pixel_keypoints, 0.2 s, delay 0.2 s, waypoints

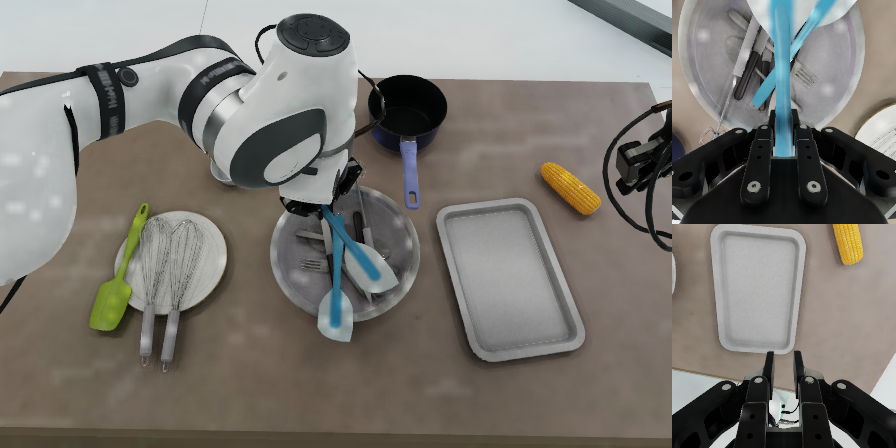R 388 -53 560, 0 45 89, 98 -20 10, 20. L -22 -25 709, 0 45 89, -84 49 -25, 18. Camera 790, 0 -45 -89

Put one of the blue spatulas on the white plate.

R862349499782443499810436499 L440428470447497475452481474
